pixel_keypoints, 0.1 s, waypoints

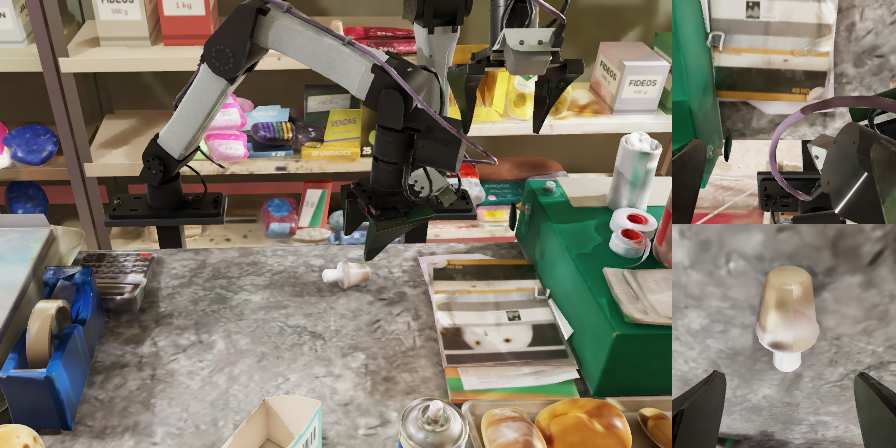R 40 24 1041, -6 83 56, 41 53 -74, 68. L 215 -129 860, 2 99 14, -100 2 -4, 87. Camera 700, 2 -82 -57

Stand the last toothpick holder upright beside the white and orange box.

R532424501512500503537549500 L668207500
